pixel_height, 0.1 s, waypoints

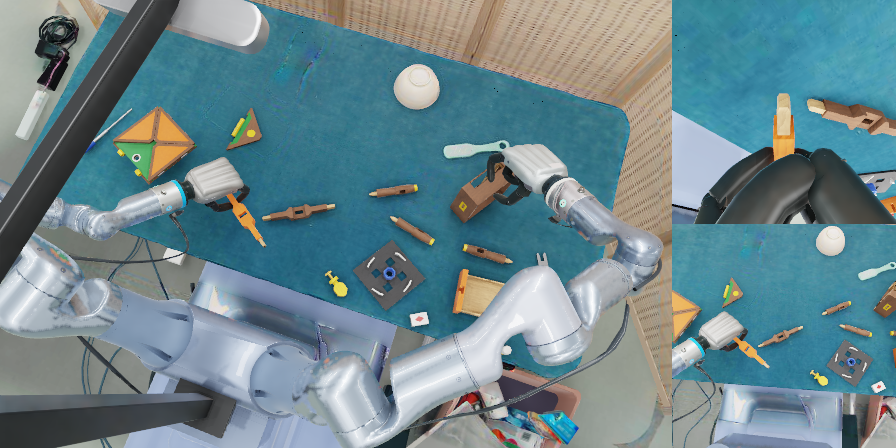R 296 932 363, -61 78 -14, -21 1 98, 24, tips -21 91 116, -41 111 144, -39 76 93, -50 75 74, -64 75 60. L -221 1130 401, 32 90 -30, 81 -9 58, 11, tips 9 97 114, 33 105 145, 30 72 85, 43 79 70, 57 75 56. Camera 1224, 0 95 30, 100 0 0

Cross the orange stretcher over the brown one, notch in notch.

R494188291500500500505t500500499i500499499 L250199094501513501489t500500500
